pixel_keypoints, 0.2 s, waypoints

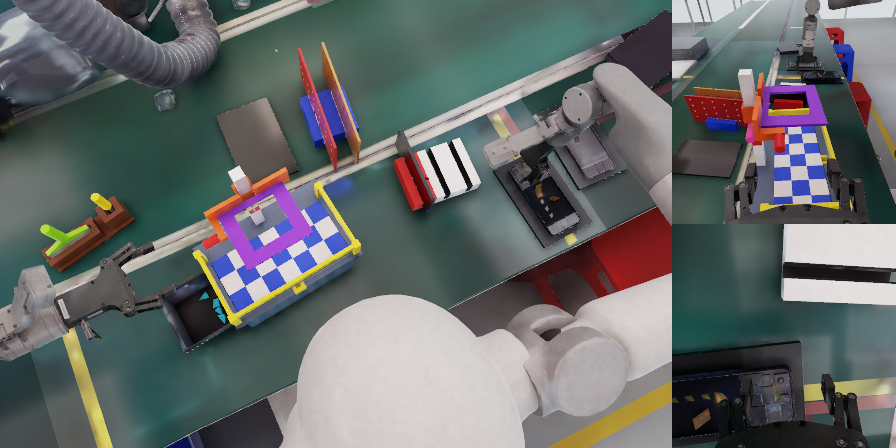R 375 -124 1060, -15 30 94, -43 -88 21, 65. L -269 70 765, 82 -41 39, 52 81 -26, 67. Camera 1037, 0 -29 -96

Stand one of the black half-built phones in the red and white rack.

R719371504703439502679384506 L238627500334609499307532501
